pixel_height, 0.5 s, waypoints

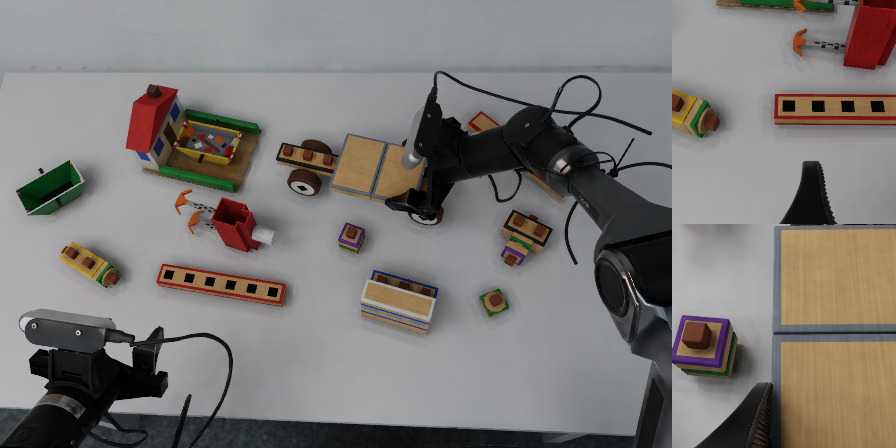R 54 775 432, -69 70 20, 29 1 96, 95. L -277 677 175, 12 65 75, 98 2 -18, 56. Camera 849, -5 91 41, 100 6 0

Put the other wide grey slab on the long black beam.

R409179071500500495459 L131334172500500500501
